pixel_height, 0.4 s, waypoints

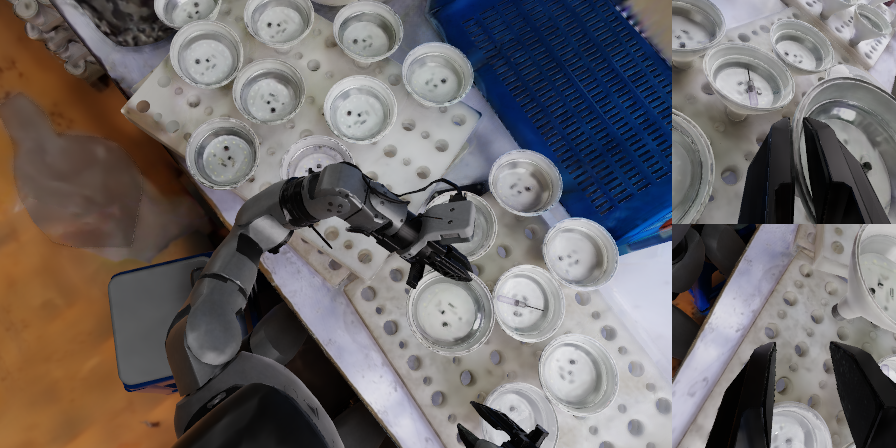R 169 646 -97, -48 71 52, 45 -31 84, 31. L 178 664 89, 79 42 -44, -28 -39 -88, 7. Camera 849, 0 97 23, 100 0 0

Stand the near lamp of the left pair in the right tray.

R471420203500500500501 L481290179499509499493
